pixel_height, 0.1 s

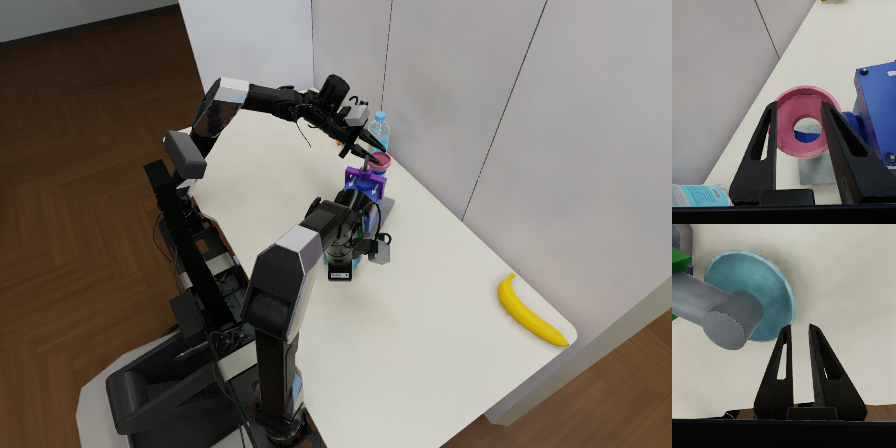R 13 753 496, 6 97 25, -2 25 -97, 16. L 103 639 754, 84 43 -33, -46 24 -86, 35. Camera 831, 0 77 64, 100 0 0

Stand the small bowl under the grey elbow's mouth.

R350271084499486492501 L374152197500500500501
